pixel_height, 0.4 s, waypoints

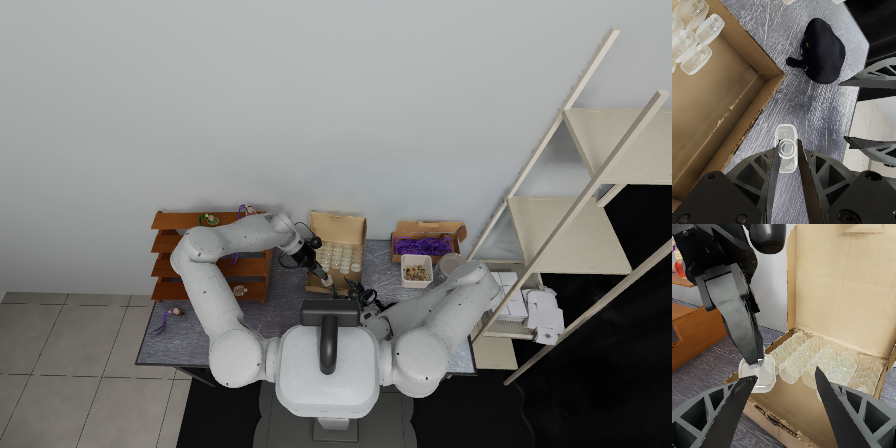R -7 1141 493, -44 36 82, 88 1 47, 51. L -59 1165 528, 58 73 -35, 36 -62 -70, 15. Camera 1308, -1 84 54, 100 2 0

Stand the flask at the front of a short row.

R340283166500500500502 L325276125517512505485
